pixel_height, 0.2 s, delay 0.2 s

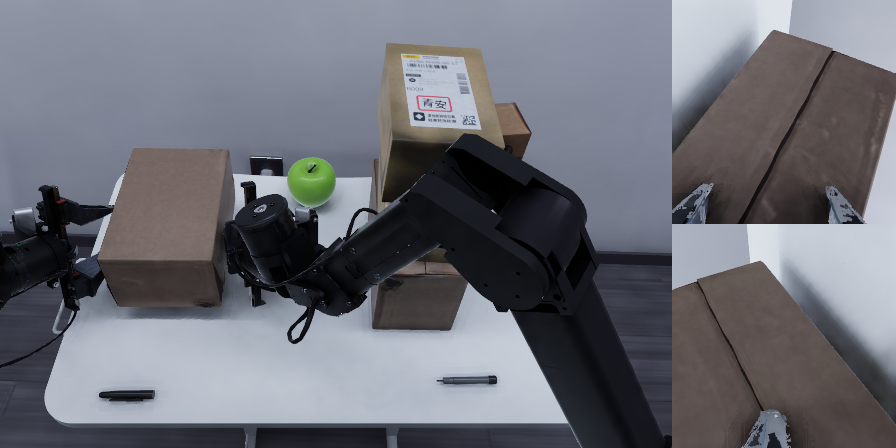R -137 609 499, -54 45 71, 2 85 -53, 0. L -299 604 493, 54 38 75, 0 -89 45, 55. Camera 698, 2 76 65, 100 -2 0

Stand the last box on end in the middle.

R209235109500488508500 L126234109499514492499
